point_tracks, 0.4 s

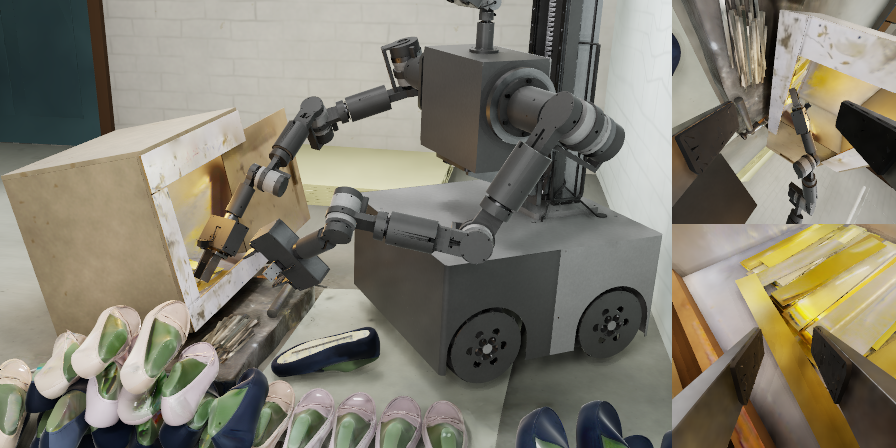R -349 133 2037, -43 89 -16, -54 -11 83, 39. L -163 99 1752, -56 27 79, -68 -69 -24, 85. Camera 909, 0 -94 -34
0: (223.3, 234.1, 2.056)
1: (206.9, 276.9, 2.012)
2: (197.8, 273.1, 2.061)
10: (290.7, 255.2, 1.658)
11: (246.9, 252.0, 1.740)
12: (279.7, 283.8, 1.765)

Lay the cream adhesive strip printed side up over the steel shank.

0: (222.4, 233.3, 2.057)
1: (205.9, 276.0, 2.013)
2: (196.8, 272.2, 2.062)
10: (287.1, 255.5, 1.645)
11: (240.9, 251.4, 1.721)
12: (274.7, 282.4, 1.754)
